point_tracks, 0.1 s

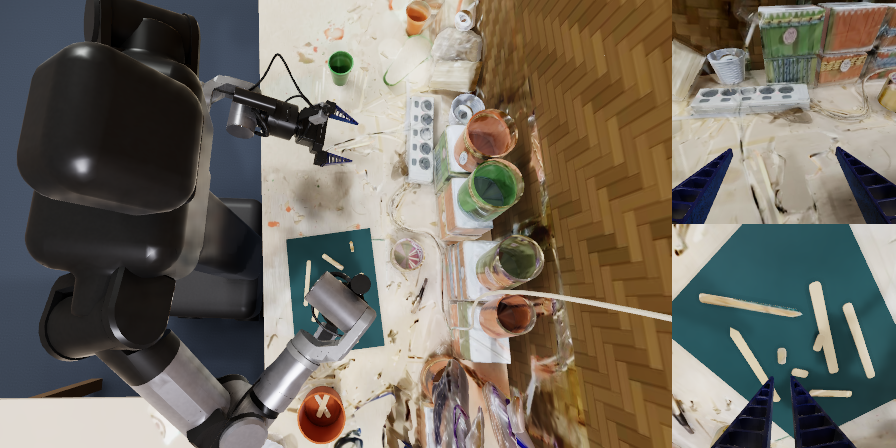R 18 184 1026, 0 19 98, -86 -49 10, 19. L 41 -214 1079, 94 21 26, -16 96 -21, 103. Camera 1102, 0 -19 -98
0: (344.1, 297.8, 0.909)
1: (350.1, 302.8, 1.024)
2: (336.5, 294.7, 1.028)
10: (307.5, 128.9, 1.047)
11: (348.4, 163.7, 1.065)
12: (355.5, 119.7, 1.092)

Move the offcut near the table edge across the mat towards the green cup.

0: (344.0, 297.6, 0.926)
1: (350.0, 302.5, 1.042)
2: (336.3, 294.4, 1.045)
